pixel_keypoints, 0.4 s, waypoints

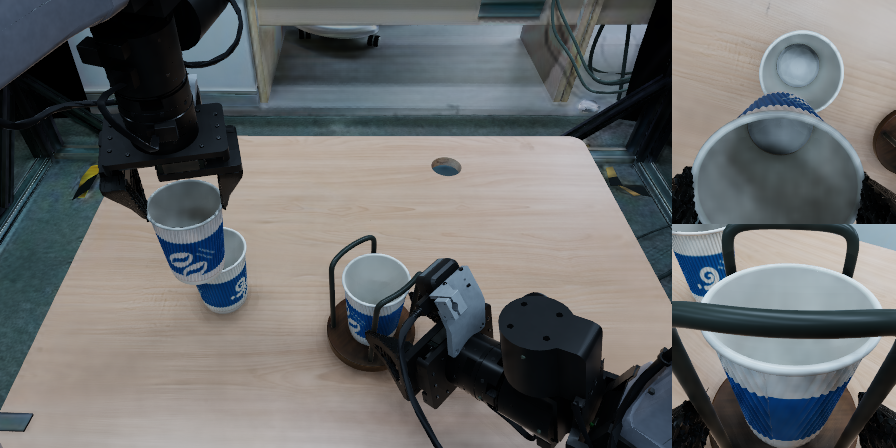R 67 106 580, -66 -28 70, 72 -50 48, 71. L -149 -22 514, -4 63 77, 97 -15 17, 73. Camera 554, 0 -71 -71

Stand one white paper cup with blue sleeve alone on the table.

R654720500537674508582614494 L300406361387533396284563391
